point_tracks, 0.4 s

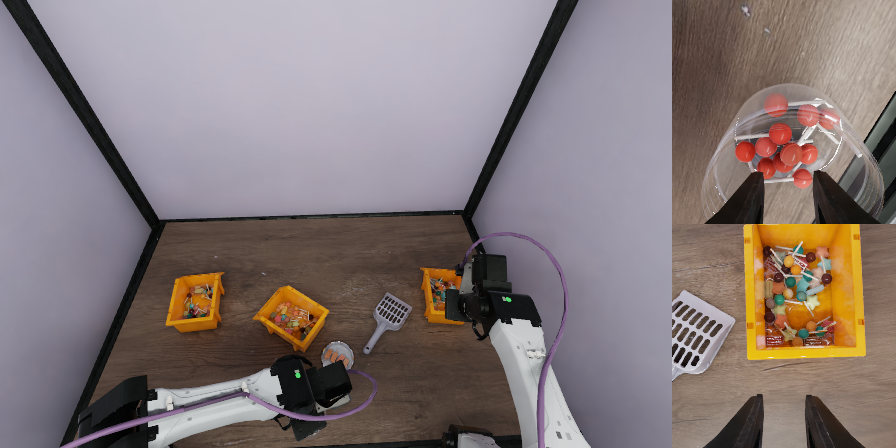R 293 196 762, 4 22 97, 99 8 -6, 21. L -64 427 711, 4 65 76, 42 68 -60, 25. Camera 873, 1 -66 -75
0: (477.1, 306.9, 0.645)
1: (448.6, 304.4, 0.763)
2: (466.1, 306.1, 0.760)
10: (300.8, 402.1, 0.620)
11: (311.1, 424.6, 0.697)
12: (303.9, 403.7, 0.724)

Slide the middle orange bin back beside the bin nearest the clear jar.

0: (477.0, 306.9, 0.645)
1: (448.7, 304.4, 0.763)
2: (466.2, 306.1, 0.760)
10: (299.1, 397.9, 0.599)
11: (309.4, 421.7, 0.677)
12: (302.1, 400.5, 0.704)
